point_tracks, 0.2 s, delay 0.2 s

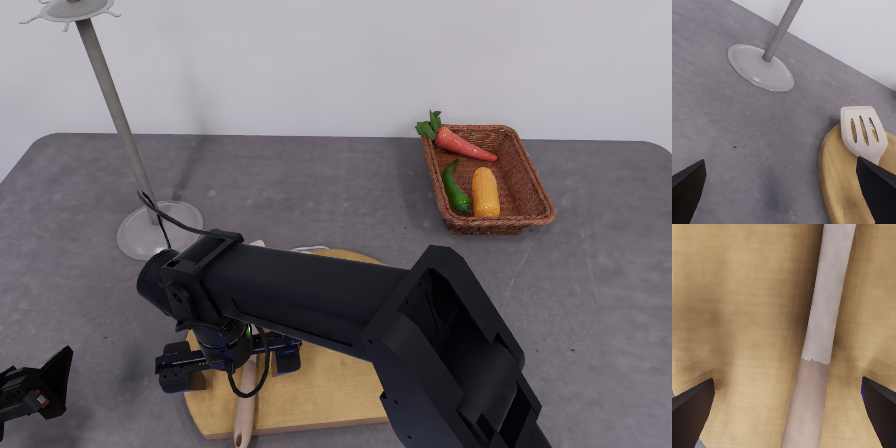R -128 203 634, -2 64 77, 98 -13 13, 88. L -340 162 547, 16 -45 88, 88 -34 -34, 88. Camera 622, 0 -71 -71
0: (224.2, 336.5, 0.541)
1: (197.2, 385.2, 0.627)
2: (279.9, 371.0, 0.641)
10: (-55.6, 459.8, 0.442)
11: (69.6, 354.9, 0.529)
12: (6.3, 377.4, 0.566)

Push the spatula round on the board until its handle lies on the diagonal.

0: (252.0, 365.1, 0.511)
1: (223.8, 411.4, 0.600)
2: (309.1, 393.0, 0.612)
